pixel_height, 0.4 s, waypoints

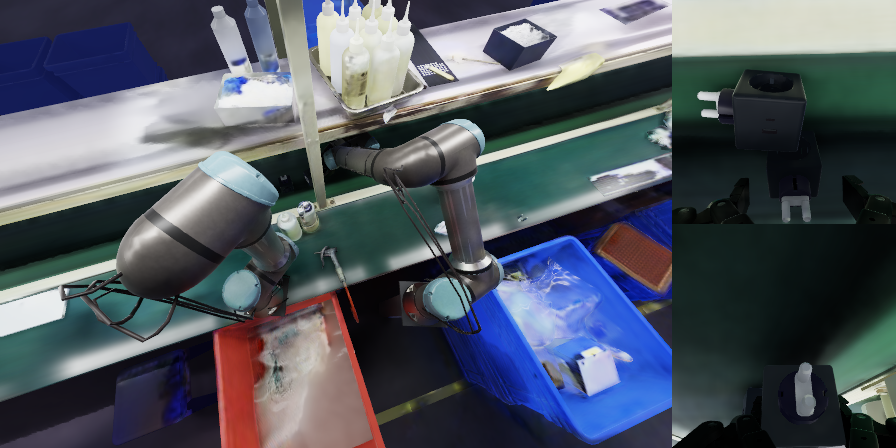R -126 821 620, -68 58 -45, 56 0 -83, 58. L -487 785 475, -16 84 52, -95 0 -30, 80. Camera 873, -2 91 41, 100 2 0

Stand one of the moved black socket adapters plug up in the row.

R313175056500500500460 L227199088500500500501
